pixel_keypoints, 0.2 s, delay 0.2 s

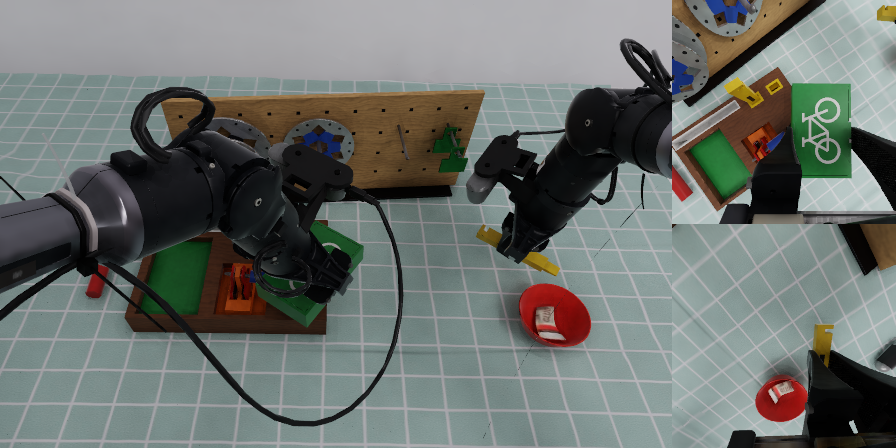R 227 23 613, -14 51 85, 58 -65 49, 17. L -33 48 526, 22 35 91, 82 44 -37, 70. Camera 551, 3 -63 -78

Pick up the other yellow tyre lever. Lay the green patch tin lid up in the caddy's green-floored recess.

R715468462663558471666540460 L372487484436554510398534473
